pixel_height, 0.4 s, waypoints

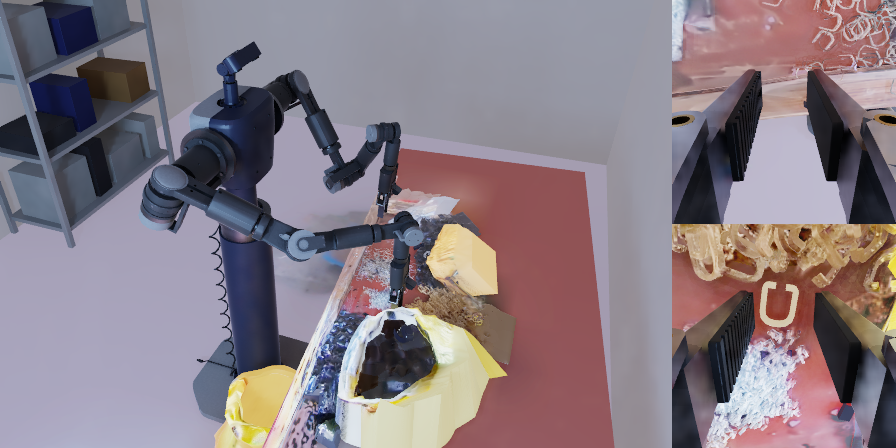R 194 1293 1419, 0 100 0, -41 0 -91, 33. L 168 1175 1800, -7 99 9, -42 5 -90, 25. Camera 1319, 0 56 83, 100 0 0

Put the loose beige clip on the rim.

R397309018500497500501 L383211144500500500502
